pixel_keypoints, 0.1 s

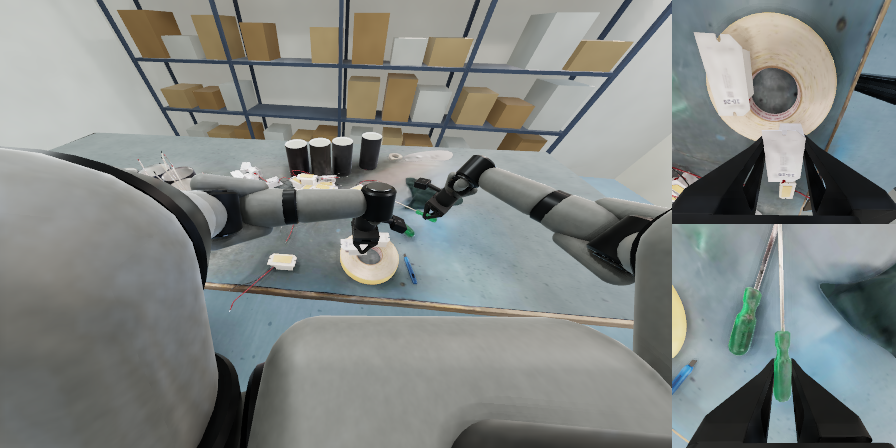R 337 -32 696, -20 52 83, 71 -50 49, 19. L 79 64 570, 0 71 70, 0 70 -71, 42. Base. Camera 547, 1 -69 -72

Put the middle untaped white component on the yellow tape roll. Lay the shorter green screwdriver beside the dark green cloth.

R615458503590491510593487497 L536491494531538522530530470 B500500499
